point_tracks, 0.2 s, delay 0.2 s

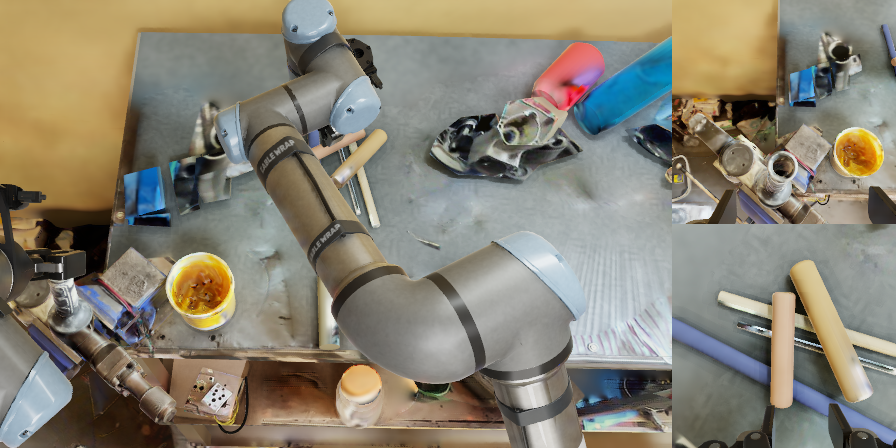R -26 -158 1433, 4 41 91, 52 77 -37, 40. L -363 41 1006, -1 -6 100, 100 0 1, 88. Camera 1349, 0 -43 -90
0: (316.6, 93.4, 1.324)
1: (312.2, 119.2, 1.444)
2: (330.0, 144.7, 1.423)
10: (-5.1, 269.7, 0.886)
11: (79.5, 258.0, 1.006)
12: (-10.3, 257.7, 1.005)

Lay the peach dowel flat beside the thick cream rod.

0: (318.0, 82.9, 1.332)
1: (314.2, 109.2, 1.453)
2: (330.6, 135.0, 1.431)
